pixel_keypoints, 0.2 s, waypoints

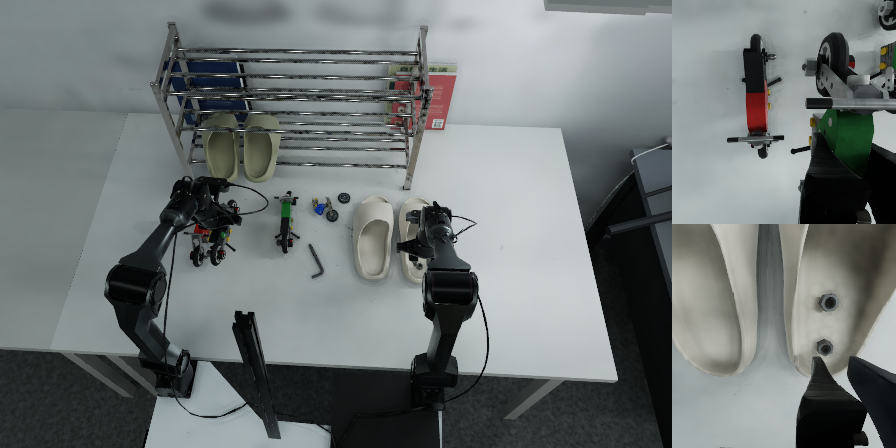R 223 96 1437, 1 51 86, 100 3 -3, 27. L -294 8 1411, 10 34 94, 98 11 -15, 23. Camera 1351, -1 -51 -86

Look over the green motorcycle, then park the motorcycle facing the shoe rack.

R591522500577555500593555500 L382474521398497522390496519
